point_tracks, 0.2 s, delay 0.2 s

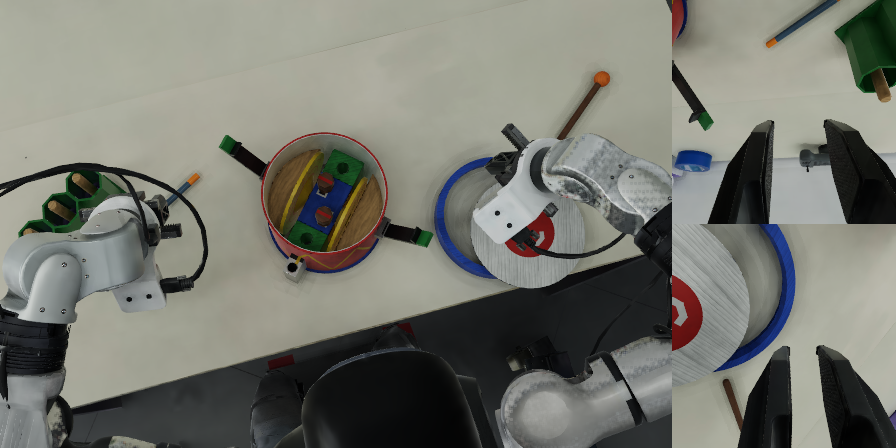R 194 -64 842, -30 -7 95, -70 -66 -27, 14. L -212 -18 772, -8 -28 96, -99 13 -4, 28. Camera 932, 0 -22 -98
0: (559.0, 170.4, 0.727)
1: (507.7, 179.9, 0.846)
2: (489.5, 160.4, 0.837)
10: (119.2, 240.0, 0.657)
11: (120.9, 210.0, 0.771)
12: (164.7, 204.5, 0.773)

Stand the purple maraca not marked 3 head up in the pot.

0: (558.9, 170.6, 0.727)
1: (507.6, 180.0, 0.846)
2: (489.5, 160.7, 0.837)
10: (74.8, 247.7, 0.668)
11: (68.0, 229.1, 0.779)
12: (108.4, 209.5, 0.784)
